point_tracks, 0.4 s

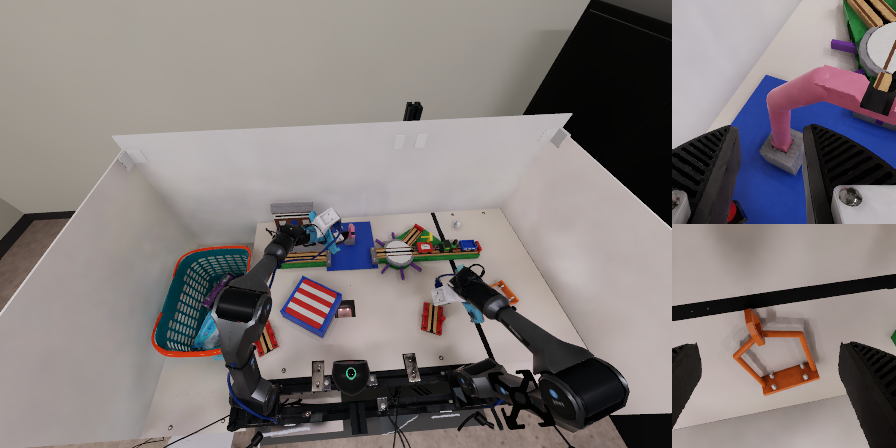R 427 231 802, 48 36 80, -10 -88 46, 81. L 18 17 904, 65 -9 75, 51 78 -36, 34. Camera 866, -1 -62 -79
0: (468.6, 291.1, 0.706)
1: (476.4, 313.5, 0.779)
2: (465.6, 281.1, 0.825)
10: (317.3, 232.5, 0.814)
11: (345.1, 234.7, 0.894)
12: (337.2, 222.8, 0.914)

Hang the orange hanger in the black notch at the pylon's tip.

0: (477.3, 300.1, 0.717)
1: (492.7, 318.3, 0.781)
2: (476.1, 288.8, 0.832)
10: (317.2, 232.5, 0.814)
11: (345.1, 234.8, 0.894)
12: (337.0, 222.7, 0.914)
